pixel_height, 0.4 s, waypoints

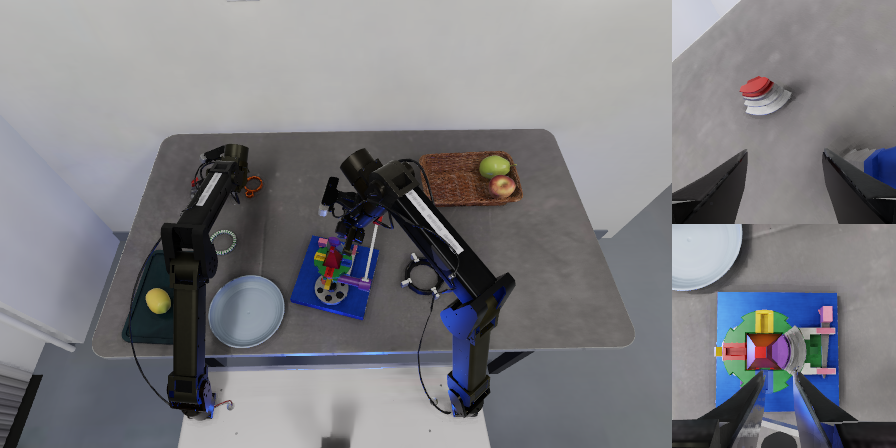R -4 724 437, -40 91 13, 27 -1 96, 17. L -385 890 705, -58 68 44, 72 19 66, 45. Camera 986, -2 85 53, 100 3 0

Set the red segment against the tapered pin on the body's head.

R343232262501500500499 L204179114528472506499
